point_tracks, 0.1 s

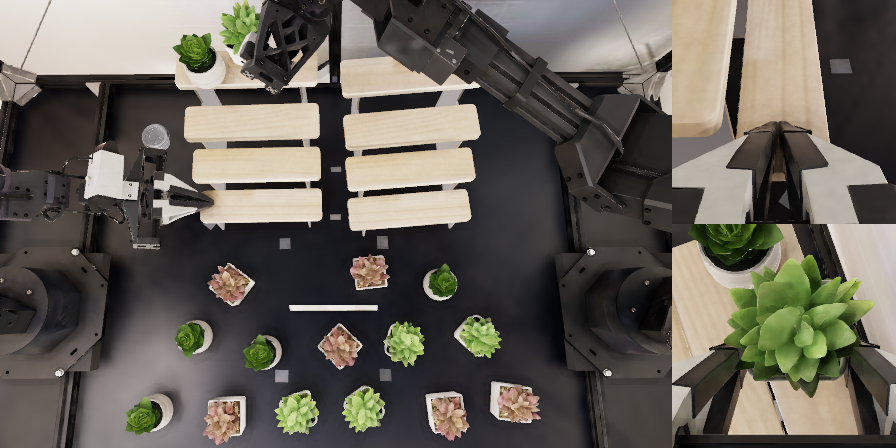R -99 -229 528, -56 -1 83, 31 -93 20, 48. L -209 -34 669, 92 6 38, 2 98 -20, 0. Camera 713, 0 -21 -98
0: (304.7, 3.2, 0.428)
1: (248.3, 66.9, 0.521)
2: (267.3, 21.6, 0.535)
10: (123.4, 196.6, 0.624)
11: (206.3, 208.7, 0.667)
12: (206.8, 196.7, 0.671)

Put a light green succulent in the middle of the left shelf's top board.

0: (300.0, 18.3, 0.452)
1: (250.9, 71.8, 0.547)
2: (263.8, 40.4, 0.557)
10: (123.7, 199.4, 0.628)
11: (205.8, 212.2, 0.674)
12: (206.3, 200.4, 0.678)
